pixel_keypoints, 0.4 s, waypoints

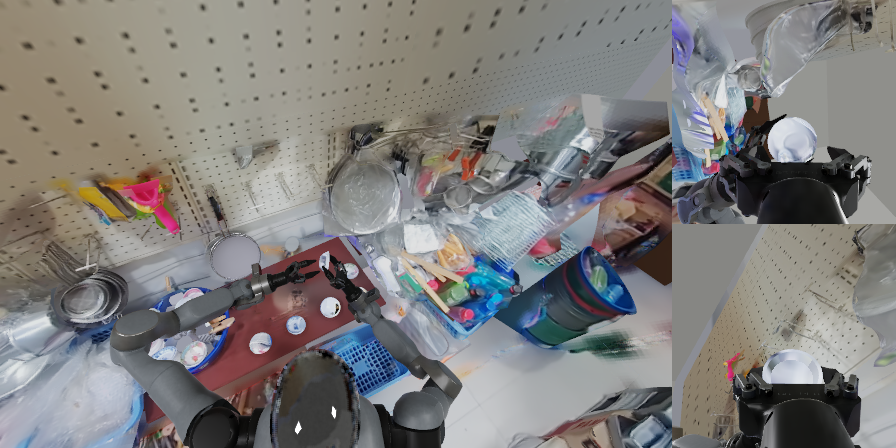R -38 134 1095, -58 -75 -31, 16 -47 87, 81. L -66 155 1097, 94 -32 10, -8 -51 -85, 102. Camera 1245, 2 -66 -75

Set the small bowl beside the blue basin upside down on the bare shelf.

R508587500487564506492545495 L462573504490547509493564500
